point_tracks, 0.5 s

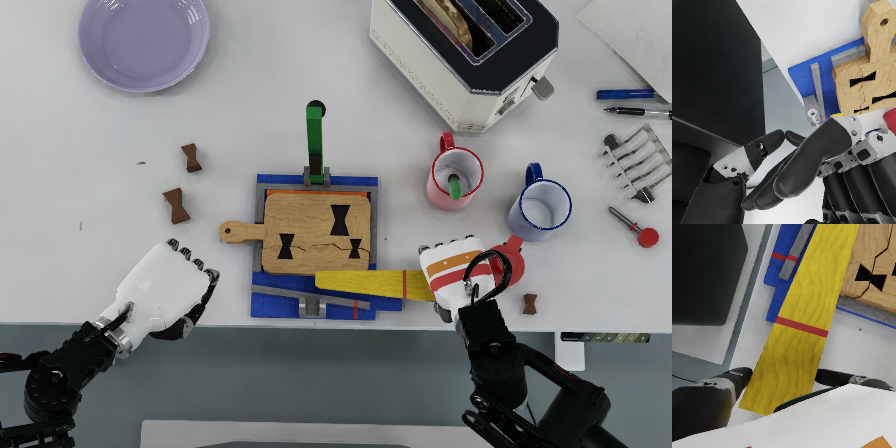R 128 84 1203, -30 23 93, -28 -95 14, 44, tips -51 101 197, -57 163 213, -54 106 159, -75 108 152, -95 111 146. L -167 104 1140, 53 32 78, 42 -90 9, 0, tips 35 125 185, 39 159 193, 42 129 142, 58 138 132, 77 145 123. Camera 1260, 0 -22 -97
0: (470.2, 269.9, 1.092)
1: (438.1, 308.8, 1.198)
2: (423.9, 263.1, 1.207)
3: (-0.051, 0.101, 0.197)
4: (-0.057, 0.163, 0.213)
5: (-0.054, 0.106, 0.159)
6: (-0.075, 0.108, 0.152)
7: (-0.095, 0.111, 0.146)
10: (139.4, 279.6, 1.046)
11: (208.7, 298.1, 1.141)
12: (201.8, 312.6, 1.139)
13: (0.035, 0.125, 0.185)
14: (0.039, 0.159, 0.193)
15: (0.042, 0.129, 0.142)
16: (0.058, 0.138, 0.132)
17: (0.077, 0.145, 0.123)

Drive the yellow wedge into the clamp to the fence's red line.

0: (472.6, 273.2, 1.100)
1: (434.7, 296.6, 1.208)
2: (430.6, 282.4, 1.212)
10: (144.0, 285.9, 1.104)
11: (220.0, 287.6, 1.191)
12: (218.5, 302.6, 1.188)
